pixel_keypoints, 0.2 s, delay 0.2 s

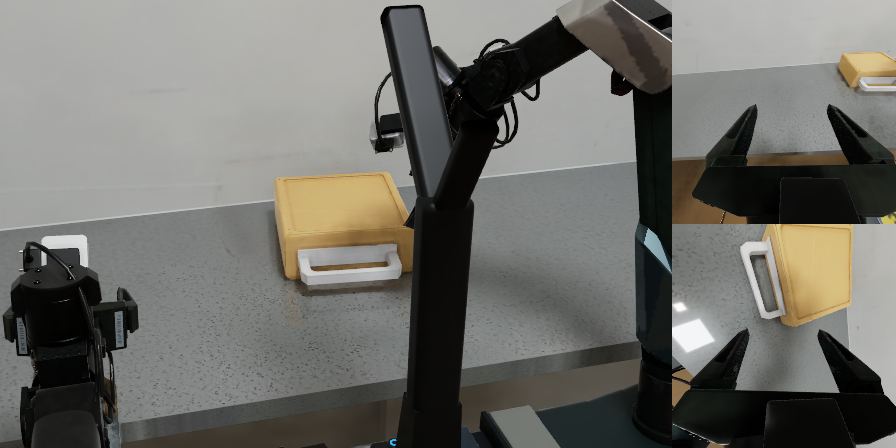R 108 -41 1261, -37 56 74, 12 -76 64, 89. L -279 81 976, -23 -33 92, 97 -5 23, 89. Camera 695, 0 -89 -45

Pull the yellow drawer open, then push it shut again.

R568434522543568513533482516
